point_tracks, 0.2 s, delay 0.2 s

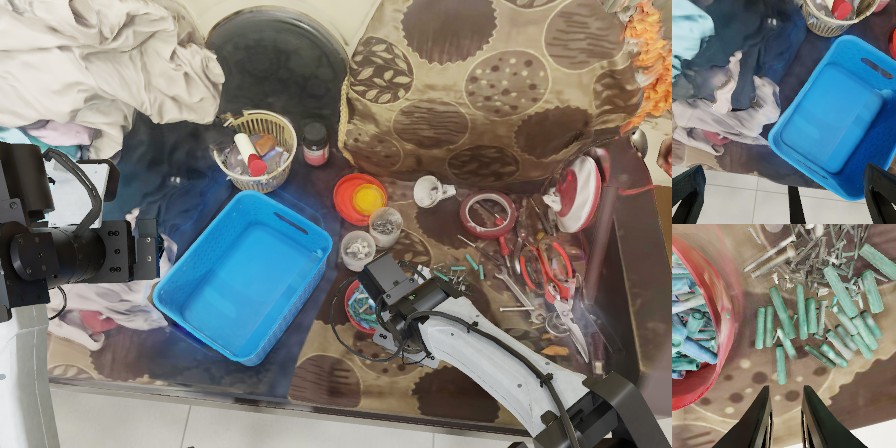R 118 199 808, 6 38 92, 91 36 -21, 21. L -269 28 598, 0 -3 100, 100 -3 -1, 98. Camera 858, -2 -45 -89
0: (413.1, 330.9, 0.698)
1: (395.6, 339.0, 0.813)
2: (418.7, 349.2, 0.804)
10: (61.4, 255.6, 0.478)
11: (165.0, 245.0, 0.598)
12: (69.0, 248.2, 0.598)

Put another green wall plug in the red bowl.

0: (414.1, 332.7, 0.701)
1: (396.4, 339.7, 0.816)
2: (419.9, 349.8, 0.808)
